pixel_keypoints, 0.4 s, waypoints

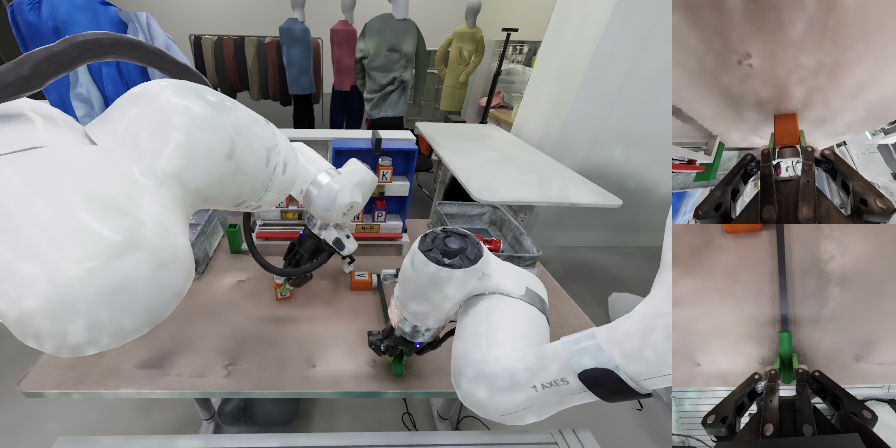R 121 264 584, -3 70 71, 100 0 4, 20. L -131 145 717, -57 76 31, 28 53 -80, 39. Camera 561, 2 -83 -55

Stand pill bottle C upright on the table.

R572658510545696509576696510 L473535503450606491445573512
